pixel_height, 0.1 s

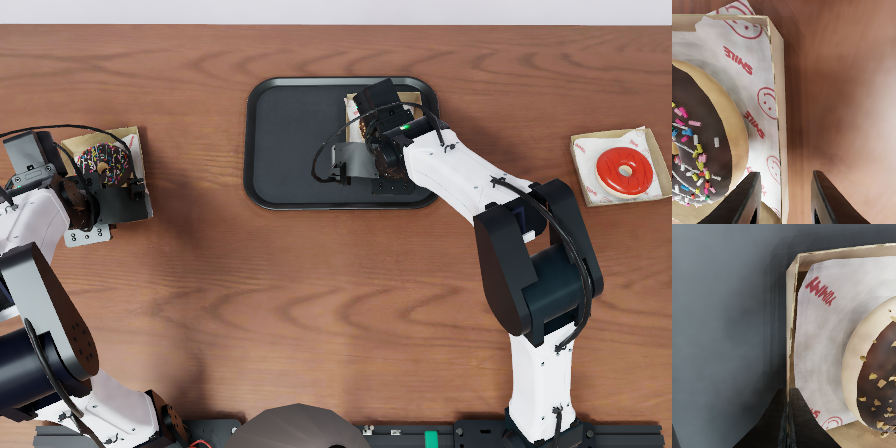R 91 857 437, -1 93 37, -1 -37 93, 2. L -371 848 354, -6 93 37, 18 38 -91, 23. Camera 890, 1 93 36, 100 -1 0

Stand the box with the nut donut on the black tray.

R388170030498500499518 L108212028499499495499
